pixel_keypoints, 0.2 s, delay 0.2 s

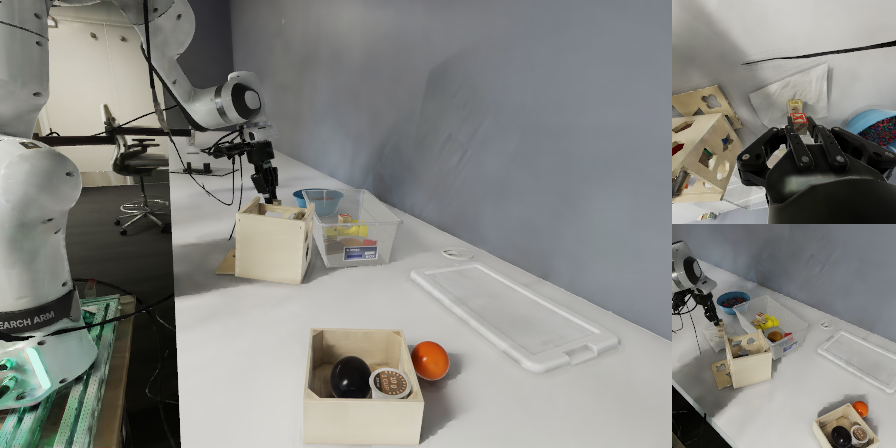R -186 -68 1040, 19 94 27, 21 -30 93, 30. Camera 366, 3 -95 -32

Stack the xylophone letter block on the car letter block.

R426407501435469516437467489
